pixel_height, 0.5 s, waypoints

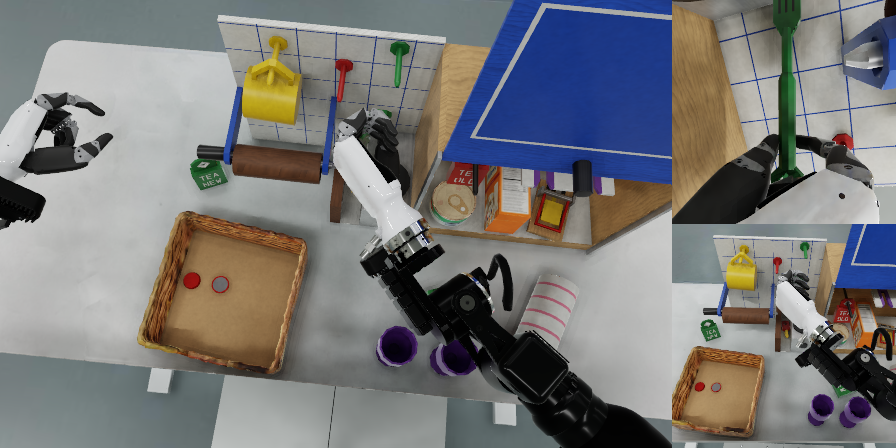R 61 569 340, 26 18 95, -94 -19 29, 10, tips -3 150 193, -4 164 211, -19 118 166, -41 124 160, -62 131 156. L -294 586 335, 83 35 43, -30 -36 88, 24, tips 13 121 201, 14 165 216, 27 115 170, 49 119 164, 70 124 158. Camera 757, 1 95 32, 100 -1 0

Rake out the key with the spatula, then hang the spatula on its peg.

R379115179495499501490t500500500i500500500 L104125171500500500505t500501500i500500500
